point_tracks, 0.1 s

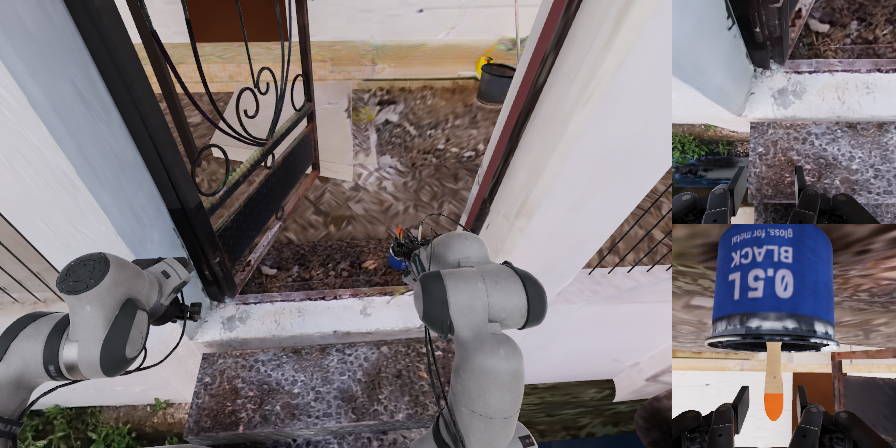R 265 59 1231, -22 -44 87, -97 17 -16, 47. L -368 229 752, -2 45 89, 100 -4 4, 47. Camera 1122, 0 -70 -71
0: (415.8, 254.6, 1.126)
1: (410.4, 237.3, 1.236)
2: (394.7, 240.2, 1.226)
10: (161.1, 307.5, 0.645)
11: (199.0, 317.1, 0.753)
12: (170.9, 318.6, 0.750)

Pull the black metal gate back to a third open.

0: (422.2, 257.1, 1.075)
1: (415.8, 238.8, 1.185)
2: (399.4, 242.0, 1.174)
10: (161.0, 307.6, 0.645)
11: (198.8, 317.1, 0.754)
12: (170.9, 318.6, 0.751)
